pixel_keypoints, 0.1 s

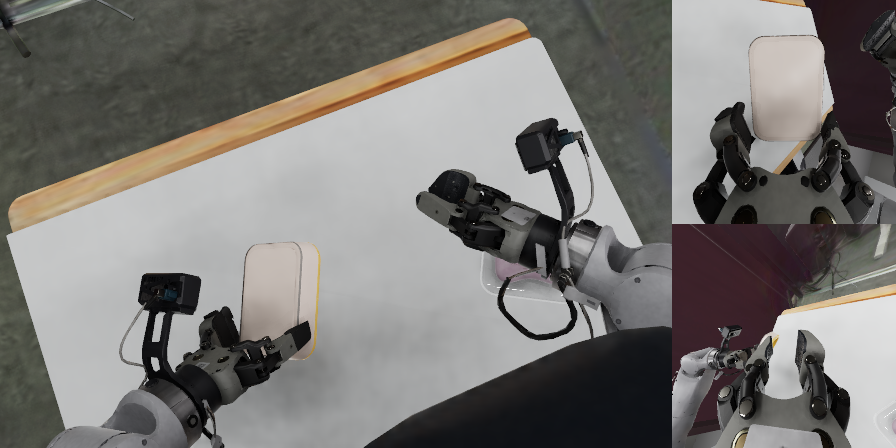R 101 -30 880, -86 -40 32, 45 -32 83, 32. L -73 115 919, 55 -44 70, 77 -6 -64, 95. Camera 1097, 0 -26 -97

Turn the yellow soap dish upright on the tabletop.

R688554520576495505587479504 L354733497458641493417636475
